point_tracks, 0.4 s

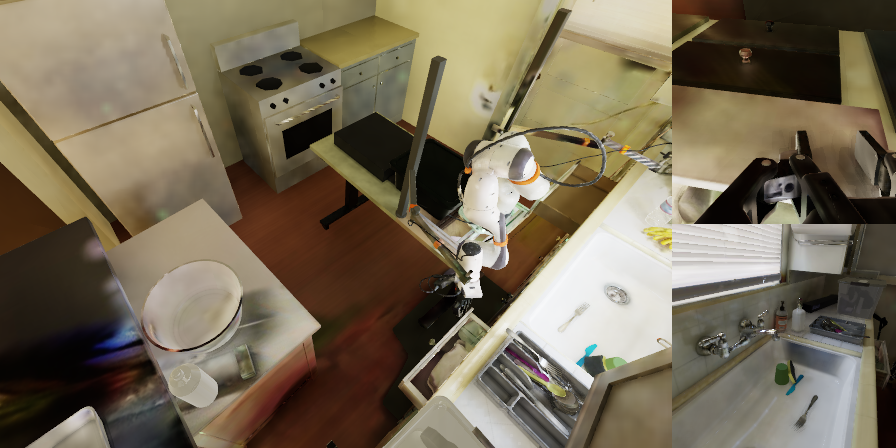R 536 386 1351, 8 86 50, 73 -39 56, 40. Camera 1348, 0 -62 -78
0: (464.5, 293.0, 1.291)
1: (457.4, 318.1, 1.334)
2: (464.6, 310.3, 1.368)

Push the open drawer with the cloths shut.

0: (472.9, 303.8, 1.265)
1: (471.2, 332.3, 1.287)
2: (478.5, 324.4, 1.320)
